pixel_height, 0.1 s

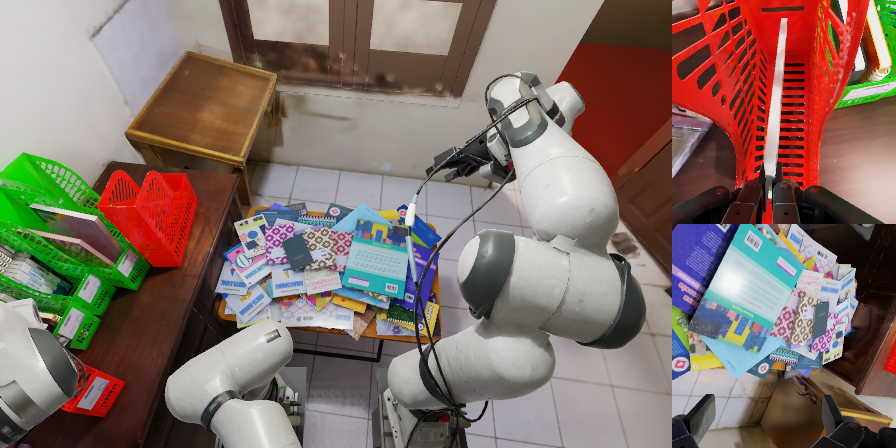R 283 726 641, -62 78 4, -76 -58 -29, 89. L -553 757 135, -32 95 0, 30 10 95, 7. Camera 1129, 1 83 55, 100 -1 0

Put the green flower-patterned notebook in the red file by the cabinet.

R436177403500500500501 L063379345502502502493
